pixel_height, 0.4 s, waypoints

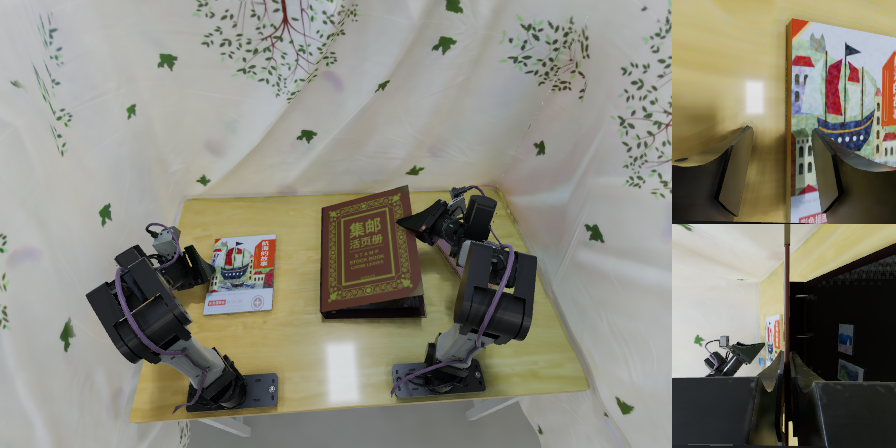R 148 776 532, -67 29 69, 38 92 -2, 4. L -386 880 457, 20 61 77, 94 -35 2, 53. Camera 908, -2 83 56, 100 3 0

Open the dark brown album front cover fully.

R403222133500500500496 L204271027498501497501
